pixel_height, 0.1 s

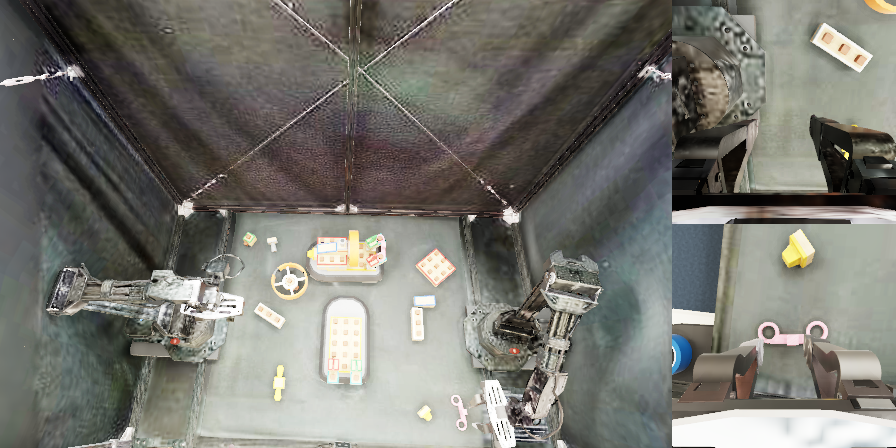R 367 1140 -13, -35 93 -7, -9 5 99, 36. L -309 1028 226, 0 100 0, 100 0 -3, 45. Camera 1228, 0 90 44, 100 0 0

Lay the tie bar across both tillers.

R471412067504499499499 L223317200500500500501
